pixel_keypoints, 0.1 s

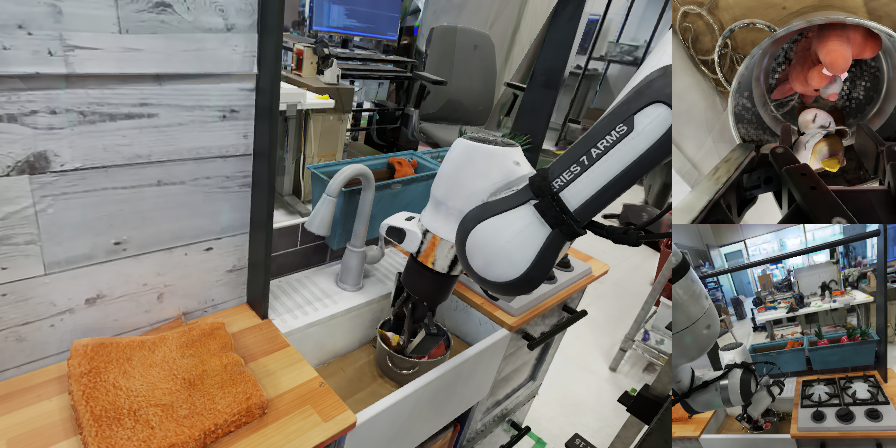R 100 191 682, -25 85 46, 15 50 -85, 51. Camera 519, 13 -89 -44

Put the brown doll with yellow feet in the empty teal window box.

R587592505554654509568707504
